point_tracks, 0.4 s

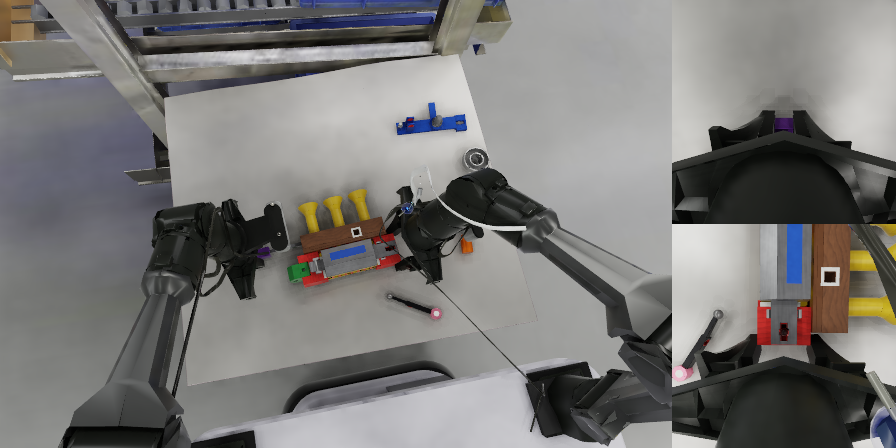R 107 42 743, -34 37 87, -25 -92 29, 50. L -139 55 739, 19 23 96, -24 -93 27, 16. Camera 750, 1 -27 -96
0: (435.4, 222.7, 0.639)
1: (403.7, 267.7, 0.733)
2: (392.0, 229.6, 0.753)
10: (224.6, 243.2, 0.624)
11: (253.2, 246.1, 0.743)
12: (257.2, 265.9, 0.734)

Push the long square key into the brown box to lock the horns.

0: (435.5, 222.8, 0.639)
1: (400.3, 255.8, 0.739)
2: (395.7, 240.8, 0.747)
10: (223.8, 244.0, 0.622)
11: (252.4, 250.9, 0.740)
12: (254.6, 262.0, 0.735)
